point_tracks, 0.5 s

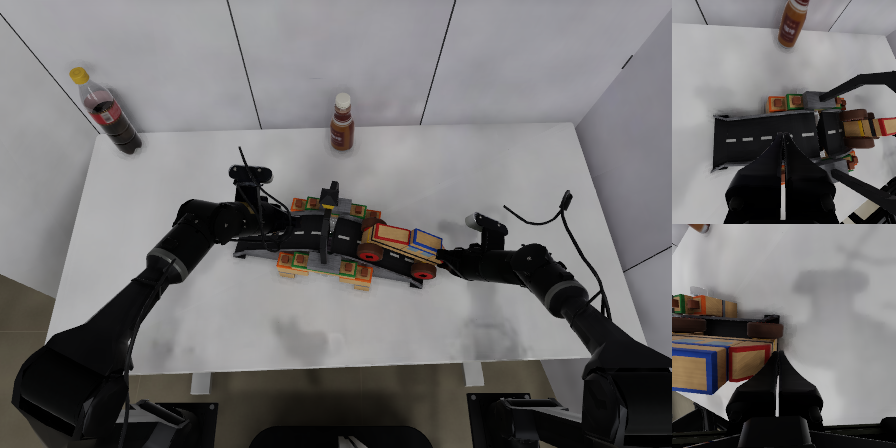R 220 78 855, -45 3 89, 85 30 42, 0. L -104 -14 802, 37 -4 93, 93 10 -36, 0. Camera 852, 0 -43 -90
0: (488.8, 265.5, 0.748)
1: (439.7, 260.7, 0.851)
2: (446.9, 263.3, 0.859)
10: (246.6, 218.6, 0.691)
11: (286.7, 217.1, 0.799)
12: (277.6, 216.1, 0.806)

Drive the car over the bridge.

0: (463.2, 253.6, 0.727)
1: (416.4, 248.8, 0.830)
2: (424.1, 251.5, 0.839)
